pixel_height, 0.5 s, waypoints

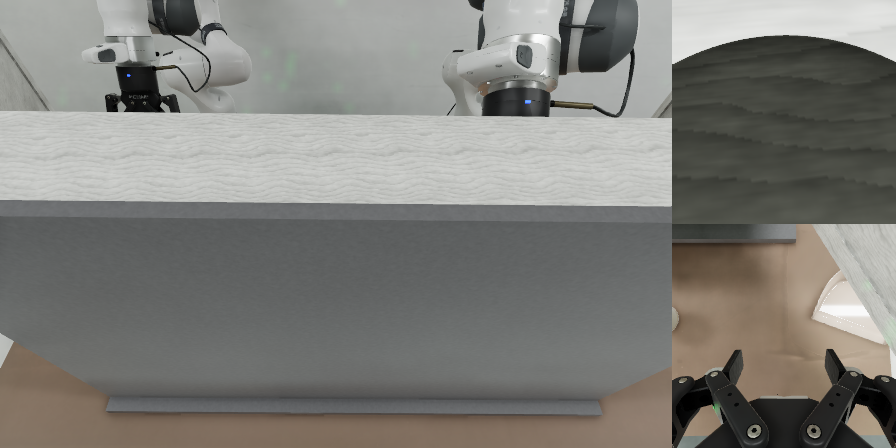R -412 606 684, 0 88 -47, -100 0 0, 87. L 208 386 283, -7 60 -79, -100 1 9, 88. Camera 879, 1 80 60, 100 -1 0

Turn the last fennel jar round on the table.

R150143273500500501501 L508170531500500500500
